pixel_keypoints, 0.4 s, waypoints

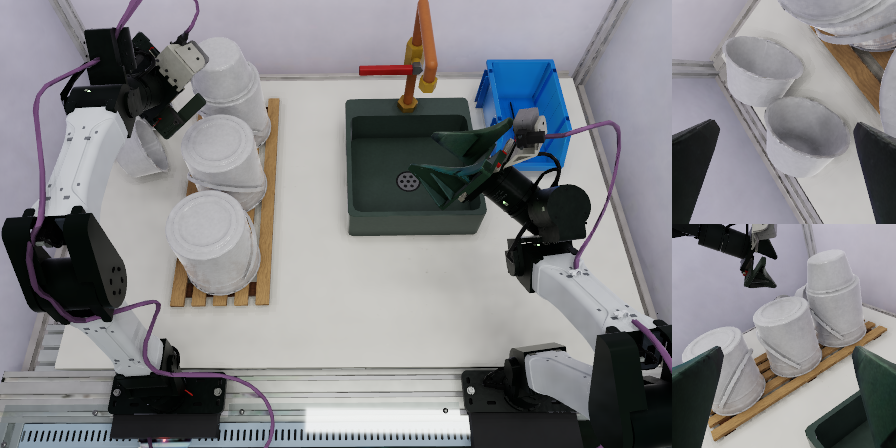R 142 -109 765, -78 -62 -2, 48 -62 62, 86. L -319 -233 937, 15 -39 91, 64 74 22, 87. Camera 943, -1 -48 -88

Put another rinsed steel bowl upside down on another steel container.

R656468501580423499606364502 L285335501347339492293295512
